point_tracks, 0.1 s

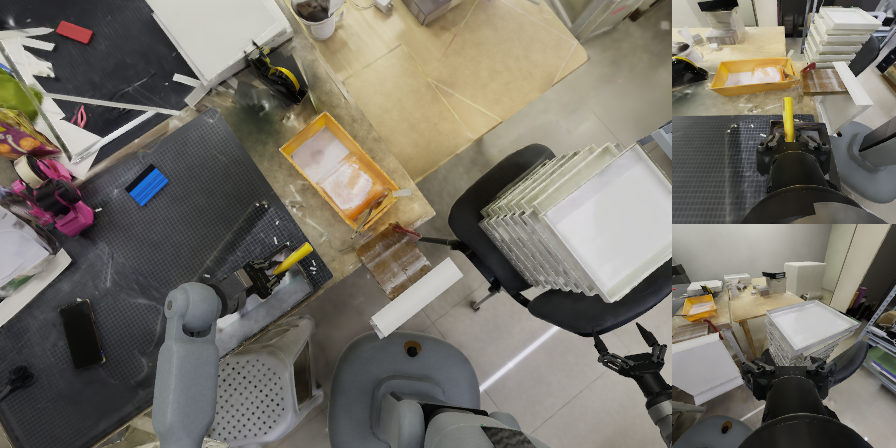R 645 236 1048, -13 -70 70, 99 -15 3, 102. L -130 107 1126, 49 -21 84, 56 82 -12, 22. Camera 1200, 0 -15 -99
0: (645.6, 374.1, 0.964)
1: (588.6, 329.9, 1.046)
2: (639.6, 321.7, 1.050)
10: (252.4, 282.4, 1.025)
11: (288.3, 274.0, 1.124)
12: (279.0, 259.9, 1.129)

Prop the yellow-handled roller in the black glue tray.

10: (252.7, 281.8, 1.030)
11: (286.1, 269.6, 1.129)
12: (281.7, 263.0, 1.132)
